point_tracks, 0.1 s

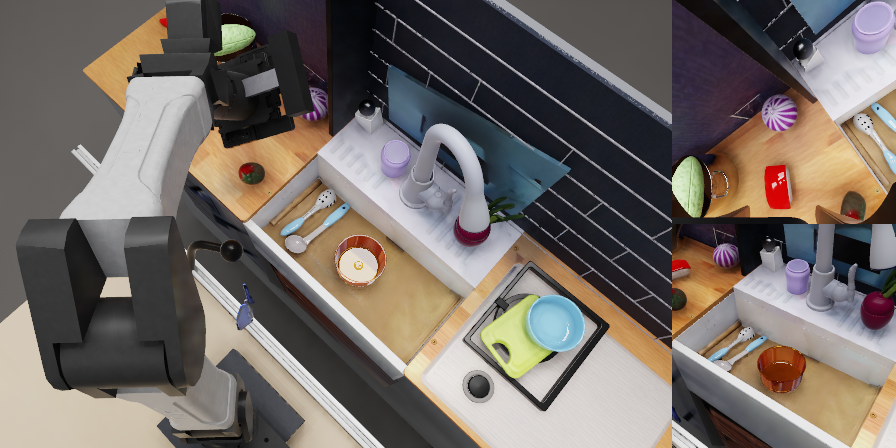R -126 -163 736, 37 -16 91, 23 97 7, 57. Camera 762, 0 -33 -94
0: (195.6, 105.7, 0.626)
1: (241.1, 83.6, 0.733)
2: (254.2, 136.3, 0.739)

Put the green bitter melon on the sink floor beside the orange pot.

0: (163.0, 68.7, 0.623)
1: (216.0, 49.3, 0.727)
2: (230.8, 102.9, 0.733)
